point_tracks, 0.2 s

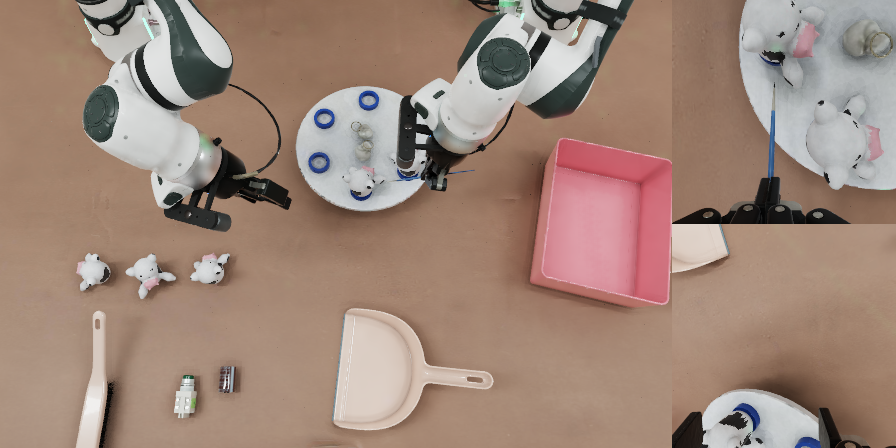R -118 -42 894, 49 28 82, -82 -17 55, 78. L 179 -95 958, -10 32 94, 9 -94 33, 3. Camera 1047, -2 -34 -94
0: (227.0, 177.0, 0.795)
1: (292.0, 204.8, 0.867)
2: (252.0, 197.0, 0.921)
10: (447.1, 146.6, 0.845)
11: (427.7, 170.1, 0.962)
12: (427.4, 180.9, 0.954)

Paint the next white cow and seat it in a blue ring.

0: (226.9, 176.1, 0.795)
1: (292.0, 204.1, 0.866)
2: (251.9, 196.2, 0.920)
10: (448.0, 145.5, 0.844)
11: (428.6, 170.1, 0.960)
12: (428.3, 179.4, 0.954)
